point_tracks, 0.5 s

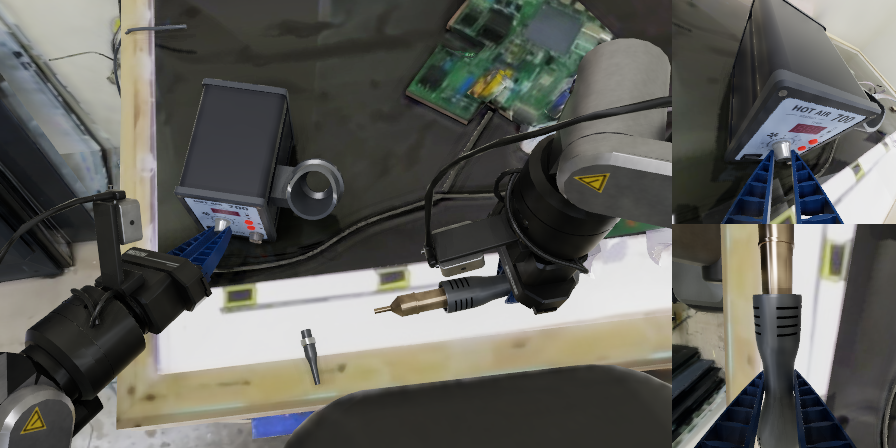R 196 70 663, -4 51 86, -19 -85 49, 26. L -140 14 690, 52 -57 64, 81 10 -57, 16. Camera 720, 0 -32 -95
0: (545.1, 233.0, 0.559)
1: (515.8, 303.9, 0.651)
2: (502.1, 267.6, 0.674)
10: (143.9, 302.0, 0.613)
11: (228.8, 237.6, 0.679)
12: (207.4, 234.2, 0.700)

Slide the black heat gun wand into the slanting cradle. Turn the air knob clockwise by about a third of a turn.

0: (546.4, 183.2, 0.536)
1: (500.8, 275.2, 0.612)
2: (501.9, 261.9, 0.626)
10: (146.4, 301.3, 0.608)
11: (235.5, 241.3, 0.677)
12: (202.8, 229.2, 0.697)
